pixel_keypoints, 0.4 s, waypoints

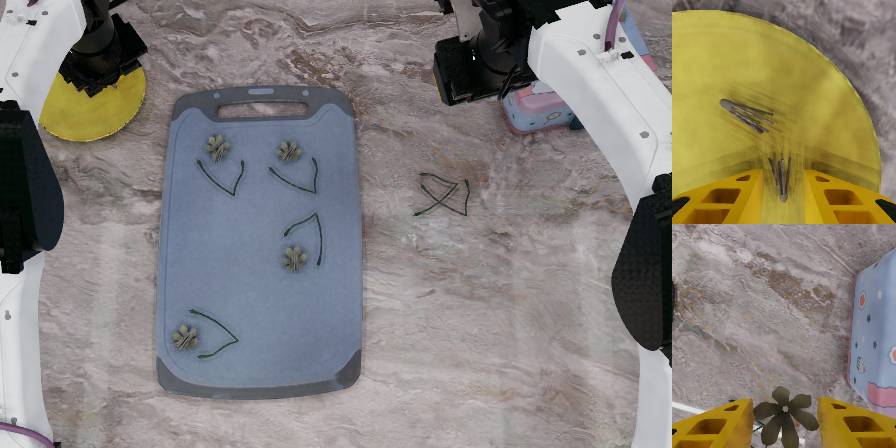R 152 -163 864, -8 6 100, 96 -27 9, 33. L -296 -191 996, -13 19 97, 79 -57 21, 20. Camera 871, -2 -36 -93

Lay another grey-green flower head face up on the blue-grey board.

R625265466574306470615285470 L257226506288269505259296505
